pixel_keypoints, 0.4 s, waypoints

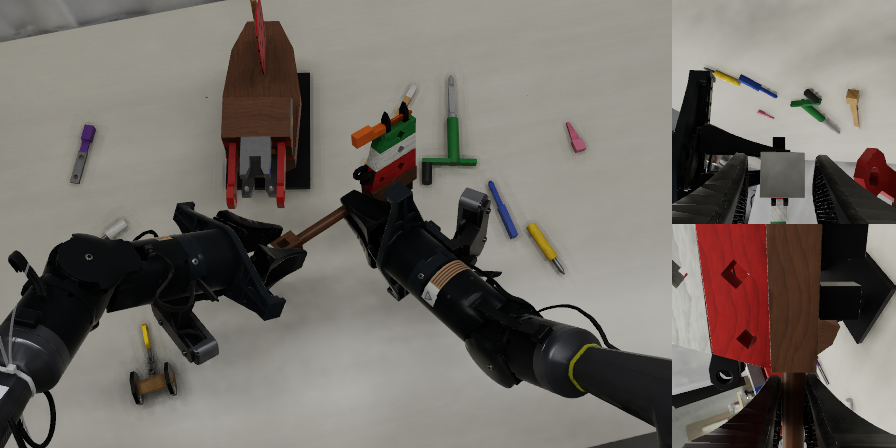R 22 -18 802, -63 -56 54, 7 65 76, 11. L -57 25 766, 71 -11 70, -62 -57 54, 35. Camera 904, 0 -33 -94

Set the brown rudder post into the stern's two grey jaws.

R597575500519466506521485495 L347568501431520500460563503
